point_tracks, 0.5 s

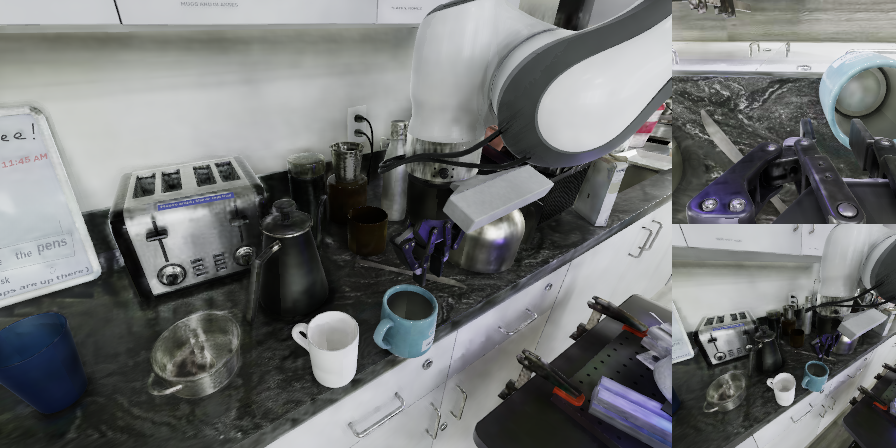R 142 75 500, 7 85 52, -85 32 -41, 32. Camera 434, -3 -87 -49
0: (434.8, 204.1, 0.438)
1: (440.1, 266.5, 0.511)
2: (415.3, 279.3, 0.490)

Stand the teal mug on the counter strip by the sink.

0: (434.7, 236.9, 0.451)
1: (440.0, 293.1, 0.524)
2: (415.8, 306.8, 0.503)
